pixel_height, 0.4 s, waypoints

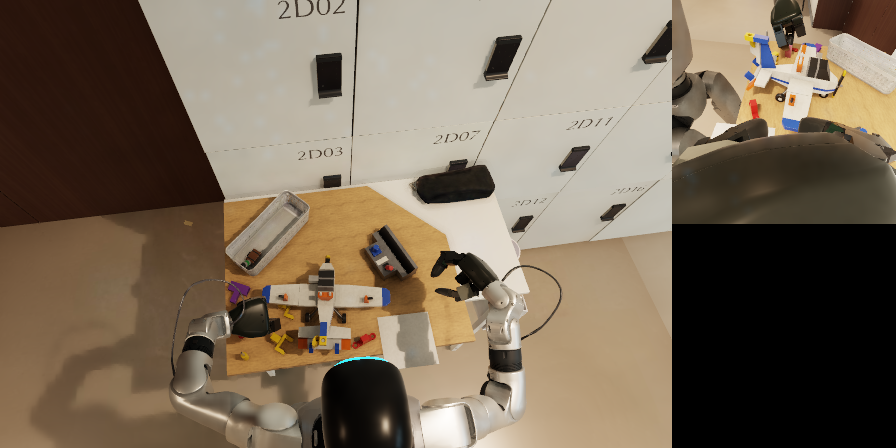R 216 906 337, -87 48 -11, -17 -8 98, 25, tips -29 67 130, -28 99 125, -56 43 54. L -189 1063 296, 2 94 34, 100 0 -5, 10, tips 6 76 128, 2 91 129, 43 42 58. Camera 1115, 0 88 47, 100 0 0

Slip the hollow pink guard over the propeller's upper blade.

R382277239515472550507t500500500 L261321052500500500490i500500500
